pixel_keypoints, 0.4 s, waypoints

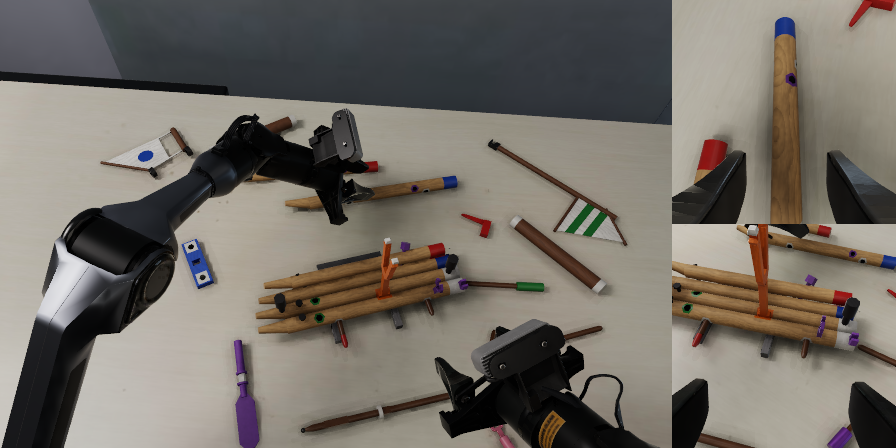R 159 149 601, -34 -32 88, 91 -35 23, 76. L 42 -70 849, 73 14 66, 17 91 -39, 42. Camera 734, 0 -55 -83

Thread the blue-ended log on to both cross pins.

R711796500604717501671670499 L487431560542478554534426555
